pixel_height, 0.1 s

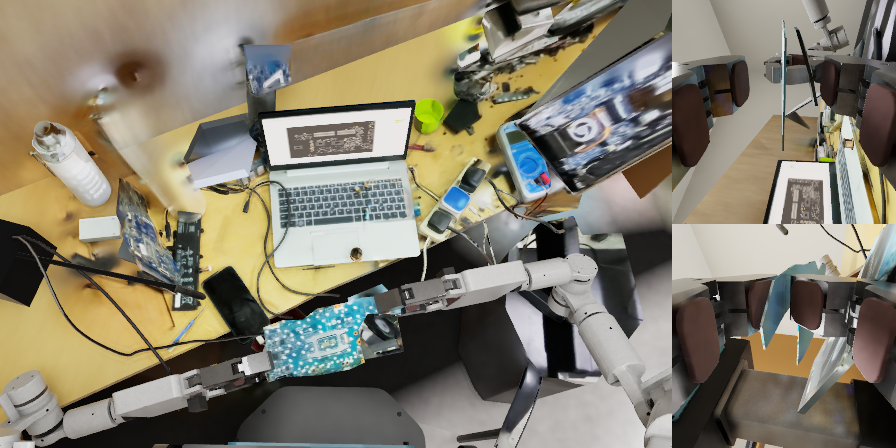R 71 1068 260, -96 -17 -23, -17 98 -4, 14. L -117 1109 162, 95 -17 26, 15 99 8, 71. Camera 1241, 0 93 37, 100 0 0

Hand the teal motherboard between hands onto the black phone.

R375307173500500500499 L275363132500500499499
